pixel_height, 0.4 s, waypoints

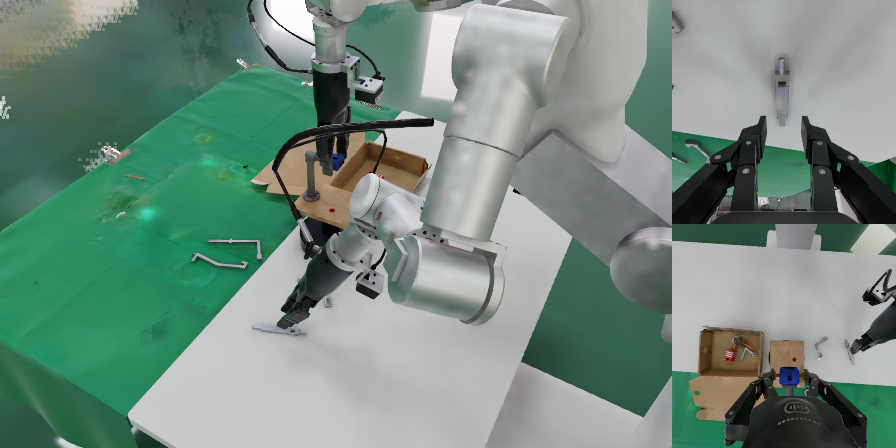R -2 792 1041, 2 100 -1, -45 0 -89, 61. L -100 977 775, -50 86 8, -15 0 -99, 34. Camera 1033, 0 68 73, 100 0 0

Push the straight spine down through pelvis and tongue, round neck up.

R333162242500500501487 L283318048500500500499
